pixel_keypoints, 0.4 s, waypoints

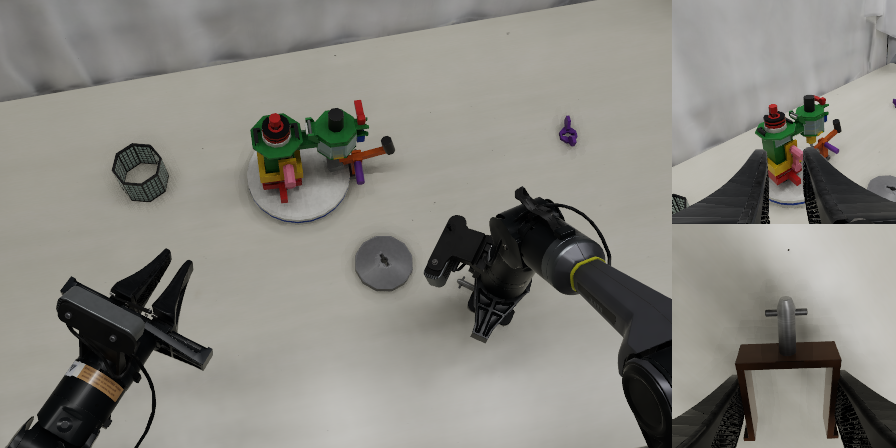R 206 93 979, 3 39 92, 44 -83 34, 47. L -171 47 787, 43 -76 49, 90 43 -11, 19. Camera 986, 0 -42 -91

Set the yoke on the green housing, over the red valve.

R587534475536540487544519469 L274775474353633482323613484
